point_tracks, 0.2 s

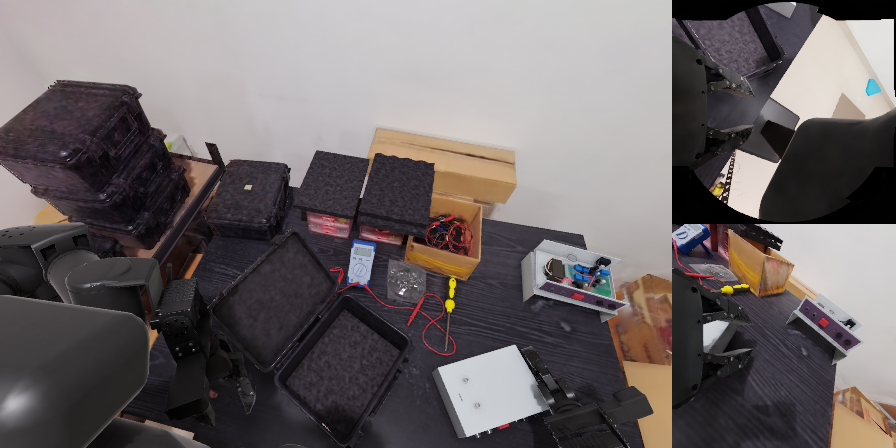R 486 337 767, 15 -25 96, 51 85 14, 49. L -193 342 566, 16 90 41, -94 26 -21, 59. Camera 861, 0 -59 -81
0: (559.5, 399.5, 0.652)
1: (527.5, 349.9, 0.762)
2: (539.1, 371.9, 0.772)
10: (208.6, 365.0, 0.517)
11: (207.7, 420.7, 0.557)
12: (251.8, 403.9, 0.574)

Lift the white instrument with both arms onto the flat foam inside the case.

0: (551.1, 402.8, 0.651)
1: (519.3, 352.7, 0.761)
2: (531.1, 374.7, 0.772)
10: (222.9, 369.8, 0.521)
11: (223.5, 427.0, 0.558)
12: (266.2, 408.1, 0.576)
